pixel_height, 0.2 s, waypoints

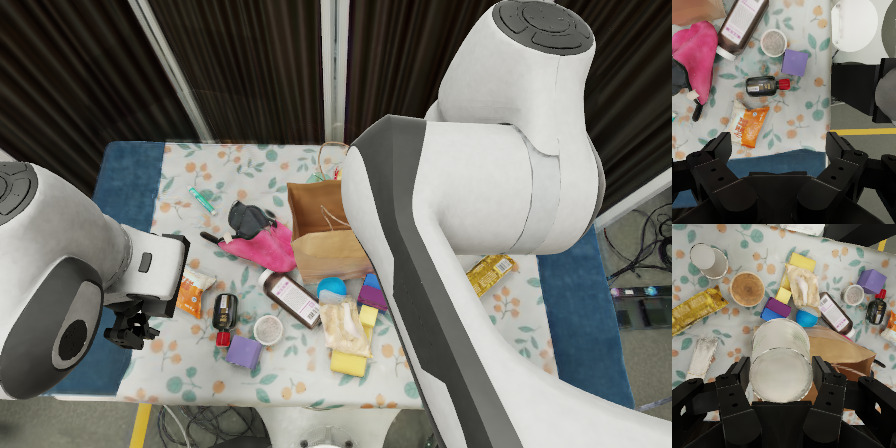R 95 535 227, -13 99 -2, -98 -13 -13, 55. L -264 597 130, -2 100 -2, -8 -2 -100, 85. Camera 898, -1 92 38, 100 2 0

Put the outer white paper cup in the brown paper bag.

R374192361499503503500
